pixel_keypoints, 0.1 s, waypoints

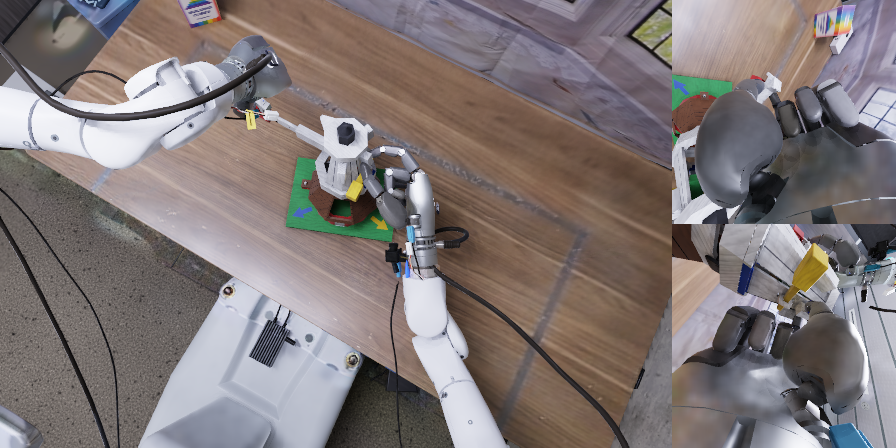R 53 -107 713, -84 -54 -3, -53 83 -20, 11, tips -32 -156 233, -32 -175 235, -13 -152 139, 9 -147 136, 26 -157 126. L -139 -218 753, -35 -1 94, 54 -82 20, 11, tips -32 149 233, -32 168 234, -12 143 142, 9 141 144, 23 151 131. Camera 956, 0 -23 -97

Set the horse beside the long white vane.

R591463503534398499529412502i500500500 L439288497427311495421323498m500500500
